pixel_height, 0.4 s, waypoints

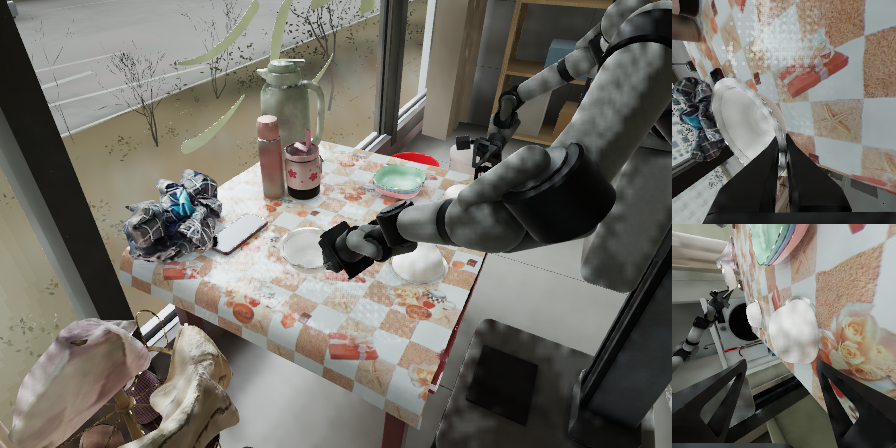R 403 601 1083, -55 48 -68, 31 88 36, 85. L -15 588 677, -43 80 42, 57 60 -57, 7. Camera 673, 0 58 81, 100 0 0

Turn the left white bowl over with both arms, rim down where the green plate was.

R478168085501499502501 L330263085500499499499
